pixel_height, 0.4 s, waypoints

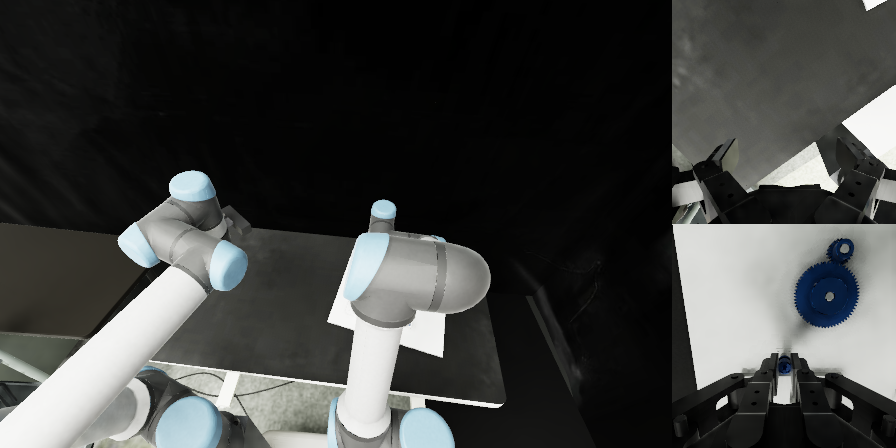R 168 912 688, 1 100 0, 95 -1 -30, 11. L -273 657 472, 0 100 3, 71 2 -70, 85. Camera 964, 2 71 70, 100 -3 0

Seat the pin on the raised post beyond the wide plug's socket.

R374267046500499501490 L226270307
